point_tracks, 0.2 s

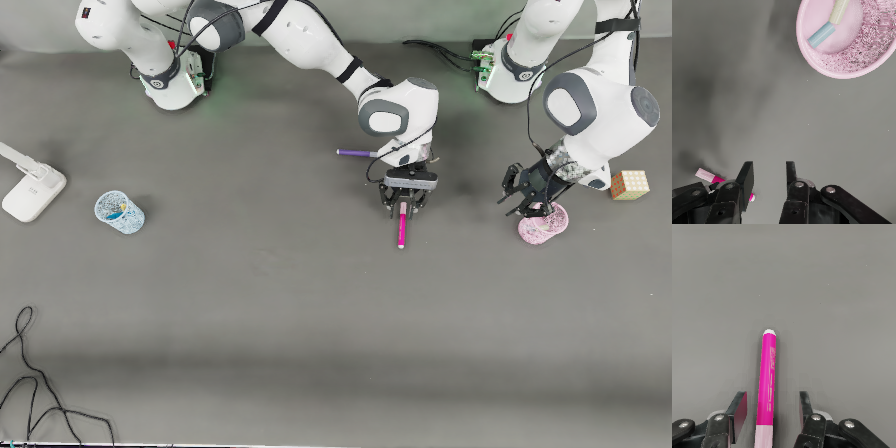R 175 -27 1090, -5 81 58, -99 -9 4, 45. L 405 -42 950, -28 42 86, 49 84 -25, 29. Camera 1057, -4 -34 -94
0: (407.4, 175.0, 1.020)
1: (412.6, 215.2, 1.089)
2: (388.6, 213.0, 1.092)
10: (544.1, 180.0, 0.847)
11: (513.6, 214.9, 0.944)
12: (501.3, 197.9, 0.957)

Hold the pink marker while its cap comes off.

0: (408.9, 179.2, 1.033)
1: (414.7, 218.7, 1.100)
2: (391.0, 216.6, 1.105)
10: (544.1, 180.0, 0.847)
11: (513.5, 214.8, 0.944)
12: (501.3, 197.9, 0.957)
